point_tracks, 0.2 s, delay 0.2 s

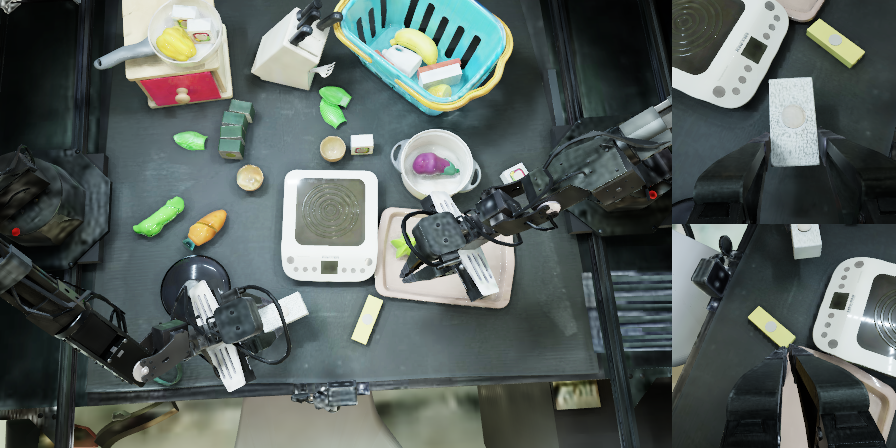R 102 73 758, -66 50 56, -38 -87 32, 0. L -95 140 811, 68 -13 72, 41 89 -22, 36. Camera 881, -1 -24 -97
0: (477.0, 234.0, 0.691)
1: (411.1, 282.0, 0.755)
2: (405.1, 269.2, 0.761)
10: (204.2, 339.8, 0.724)
11: (279.8, 334.0, 0.804)
12: (265.7, 299.9, 0.817)

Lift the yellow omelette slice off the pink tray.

0: (462.7, 239.2, 0.702)
1: (412.5, 300.0, 0.768)
2: (390.9, 263.3, 0.783)
10: (203.8, 341.0, 0.728)
11: (274.2, 323.8, 0.812)
12: (269.0, 311.5, 0.817)
